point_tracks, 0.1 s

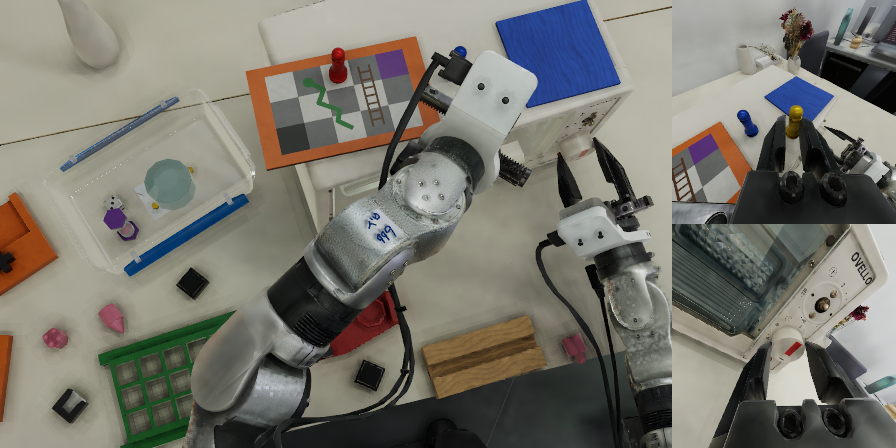R 257 -70 787, -27 -93 26, 74 -37 -57, 33. L 149 -116 646, 51 -63 58, 83 53 -16, 10. Camera 819, 0 -26 -97
0: (623.1, 265.5, 0.755)
1: (558.0, 168.1, 0.802)
2: (605.0, 146.6, 0.772)
10: (450.4, 172.1, 0.576)
11: (524.5, 98.4, 0.644)
12: (494.1, 80.9, 0.649)

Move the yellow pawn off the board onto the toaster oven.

0: (623.1, 265.5, 0.755)
1: (572.3, 161.6, 0.792)
2: (589.9, 153.5, 0.781)
10: (453.3, 175.6, 0.588)
11: (519.7, 99.6, 0.657)
12: (499.8, 88.1, 0.660)
